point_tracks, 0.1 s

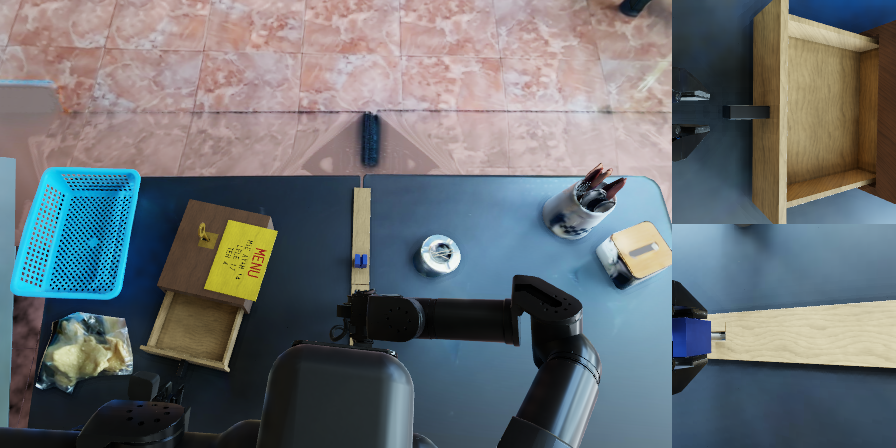R 58 201 1224, -1 9 100, -100 -4 0, 26. L -361 373 1164, 15 -23 96, 97 22 -10, 19. Camera 1257, 1 -40 -92
0: (363.8, 313.8, 1.105)
1: (370.5, 309.9, 1.224)
2: (351.1, 309.1, 1.224)
10: (147.4, 423.6, 1.049)
11: (182.3, 393.6, 1.163)
12: (165.9, 389.1, 1.166)

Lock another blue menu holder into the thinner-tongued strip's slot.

0: (364.1, 313.5, 1.109)
1: (365.2, 309.8, 1.228)
2: (356.7, 309.5, 1.228)
10: (147.4, 423.6, 1.049)
11: (182.6, 393.6, 1.163)
12: (165.6, 389.0, 1.166)
